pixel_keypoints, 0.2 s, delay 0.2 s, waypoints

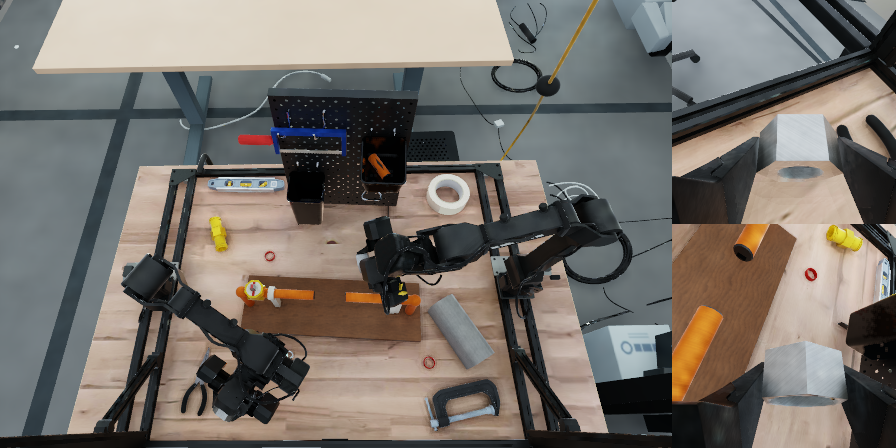R 64 86 899, -61 10 78, -24 -97 -6, 42. L -248 416 889, -50 81 30, -83 -55 7, 48. Camera 1029, -3 -45 -89

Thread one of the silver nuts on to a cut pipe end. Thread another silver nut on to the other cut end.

R559563509521584499518552507 L416725496383767500399791491
